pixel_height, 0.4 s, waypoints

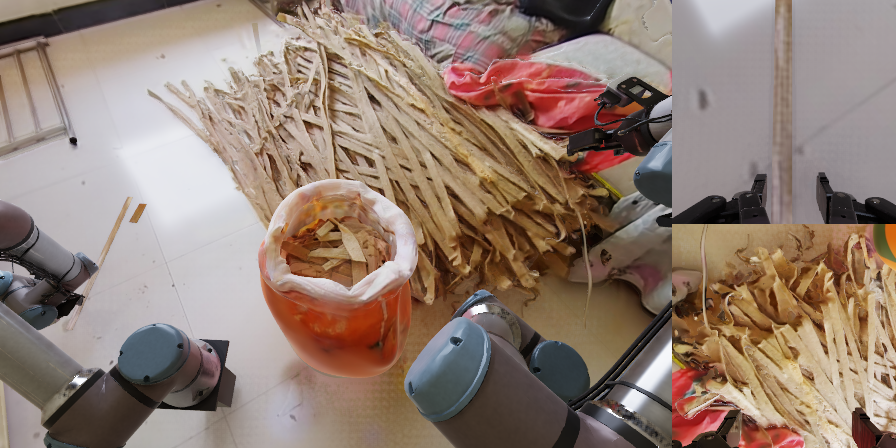R 516 521 506, 2 86 51, -100 1 1, 88. L -863 1211 435, 2 98 20, 100 0 -8, 43. Camera 1265, 2 85 53, 100 -2 0

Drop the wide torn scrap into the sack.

L090264047514502502499
